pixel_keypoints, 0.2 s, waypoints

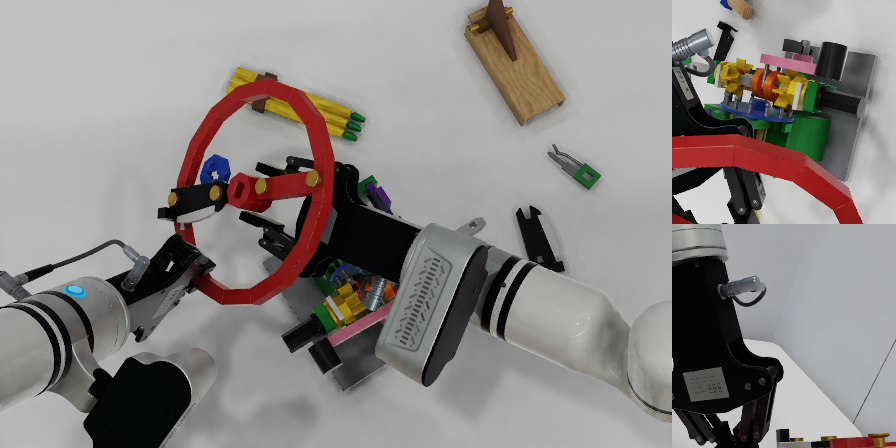R -52 -21 788, -84 -35 42, 33 -94 -12, 33. L -113 39 808, 37 -18 91, -55 75 38, 12. Camera 935, 0 -27 -96

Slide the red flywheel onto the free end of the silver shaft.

R561541500425477498433442503 L272631500353586497365558503
